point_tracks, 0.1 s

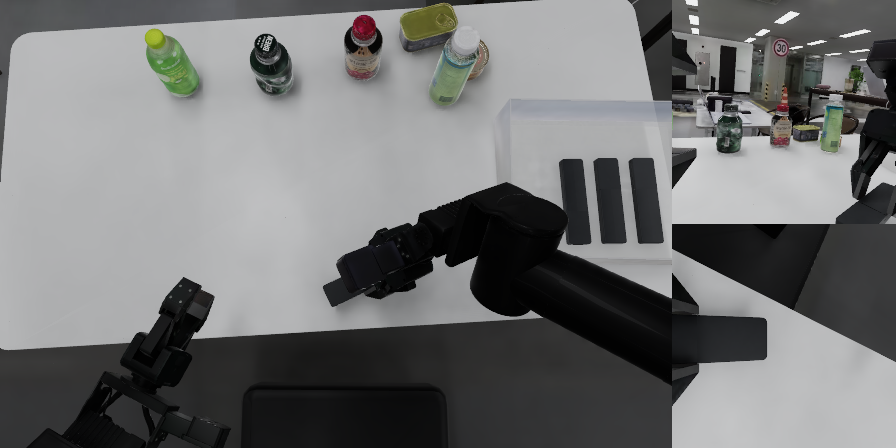R 51 84 789, -43 39 82, -43 -88 20, 38. L -190 94 673, 43 -85 30, 5 36 93, 56. Camera 853, -2 -20 -98
0: (409.2, 250.6, 0.691)
1: (376.2, 293.1, 0.783)
2: (360.2, 260.6, 0.794)
10: (148.7, 376.0, 0.636)
11: (204.9, 299.0, 0.708)
12: (187.5, 286.3, 0.637)

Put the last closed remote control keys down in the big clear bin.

0: (447.8, 243.5, 0.637)
1: (396.2, 273.5, 0.734)
2: (391.8, 247.5, 0.742)
10: (148.5, 375.8, 0.636)
11: (204.8, 298.9, 0.708)
12: (187.3, 286.1, 0.637)
